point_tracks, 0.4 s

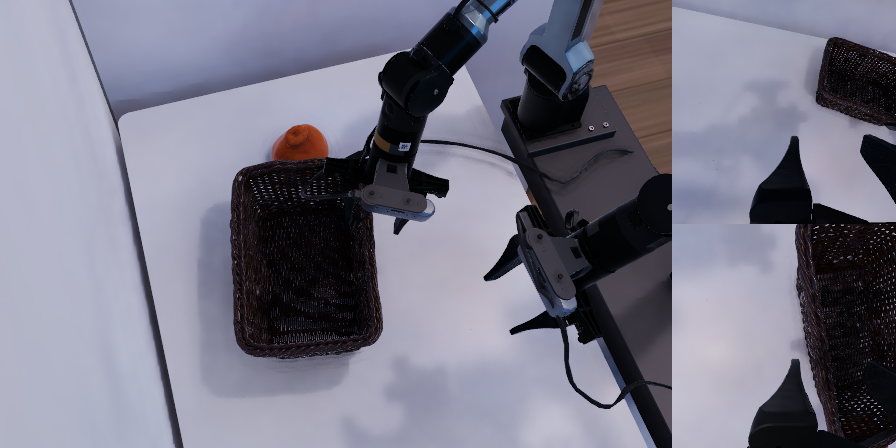R 53 -8 1133, -17 72 68, -98 -18 -6, 60. L 198 88 963, -64 49 60, -38 -87 31, 61. Camera 1112, 0 -50 -87
0: (394.4, 149.1, 1.052)
1: (404.1, 223.6, 1.135)
2: (345.7, 213.0, 1.131)
10: (594.7, 251.8, 0.891)
11: (493.3, 269.0, 0.976)
12: (524.6, 333.0, 0.951)

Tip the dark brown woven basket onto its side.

0: (396.8, 151.7, 1.059)
1: (404.9, 224.4, 1.144)
2: (348.0, 221.7, 1.127)
10: (597.5, 252.4, 0.889)
11: (495.3, 270.6, 0.973)
12: (526.5, 333.7, 0.948)
